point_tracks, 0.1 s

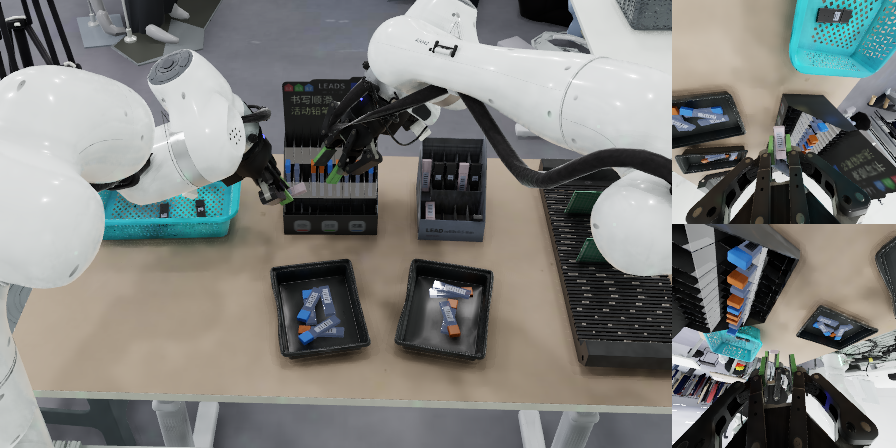R -13 -92 1264, -54 67 50, 46 74 -49, 33. L -90 -53 1286, 37 45 81, -24 -80 55, 15. Camera 968, 0 -74 -68
0: (368.8, 114.3, 1.203)
1: (321.0, 157.5, 1.277)
2: (335.5, 179.8, 1.251)
10: (249.8, 155.3, 1.188)
11: (280.7, 184.4, 1.295)
12: (285.0, 200.6, 1.276)

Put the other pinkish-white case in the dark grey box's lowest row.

0: (368.8, 114.3, 1.203)
1: (321.0, 157.4, 1.277)
2: (335.5, 179.8, 1.251)
10: (252.3, 159.0, 1.183)
11: (285.5, 188.3, 1.287)
12: (288.8, 197.4, 1.276)
